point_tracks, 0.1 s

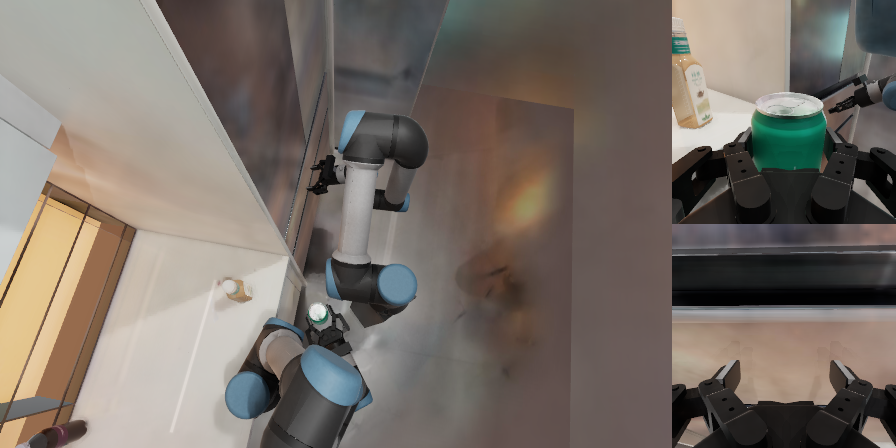R -105 -187 1534, -81 3 59, 18 -94 30, 85. L -55 289 1202, -44 -80 41, 89 -43 12, 61. Camera 2083, 0 -29 -96
0: (333.8, 175.4, 1.463)
1: (307.8, 190.1, 1.518)
2: (313.0, 167.3, 1.550)
10: (335.3, 348.2, 1.152)
11: (330.1, 307.7, 1.206)
12: (307.6, 319.2, 1.197)

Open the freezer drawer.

0: (339.9, 179.0, 1.524)
1: (314.2, 195.6, 1.562)
2: (316.8, 174.2, 1.604)
10: (335.3, 348.3, 1.152)
11: (324.6, 310.6, 1.204)
12: (313.3, 316.4, 1.199)
